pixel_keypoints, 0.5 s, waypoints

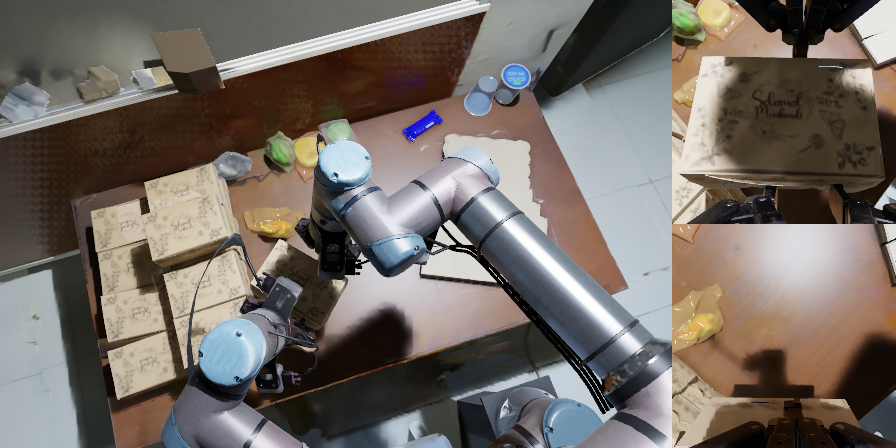R -23 63 946, -11 47 87, 86 48 -15, 0. L -87 174 915, 15 4 99, 87 48 -15, 45. Camera 1146, 0 -30 -95

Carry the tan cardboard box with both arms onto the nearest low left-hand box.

R478522488468560490476569489 L410669492447667492418637493
